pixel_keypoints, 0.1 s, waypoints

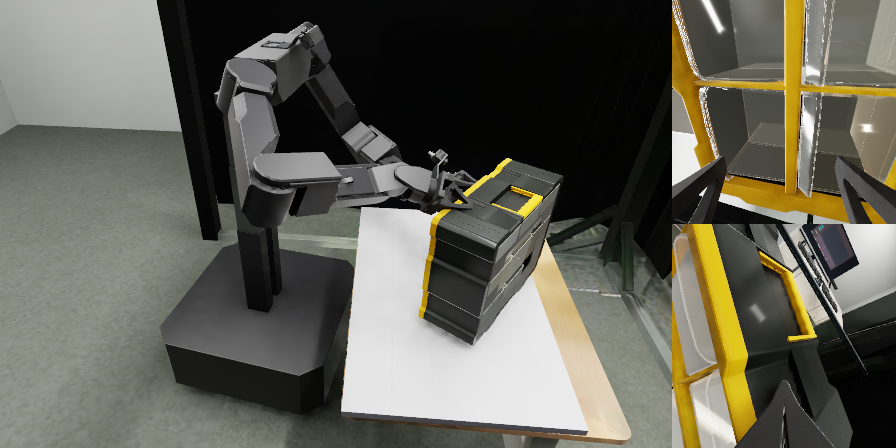R 296 -43 1075, 94 32 12, 22 -30 -93, 0. L 384 -68 1298, 74 18 -65, 17 88 43, 84. Base. Camera 888, 0 -83 -56

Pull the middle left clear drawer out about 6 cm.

R578454510623485514627482514 L605456494645492497644436493 B500500500
